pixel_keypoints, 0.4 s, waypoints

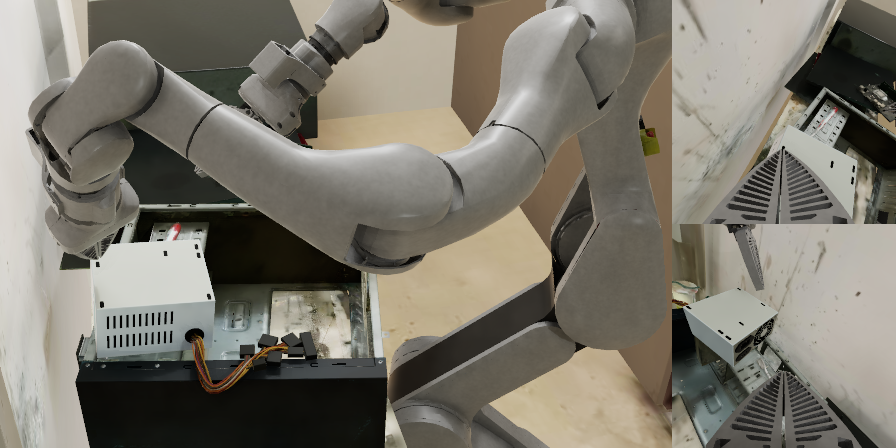R -195 -83 1345, -70 71 -3, -68 -66 33, 0. L -309 32 1159, -20 37 91, 77 -52 38, 0. Base. Camera 978, 0 -83 -56

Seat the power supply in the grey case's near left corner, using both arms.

R401356478348450483338435479 L250453507267530497253540497
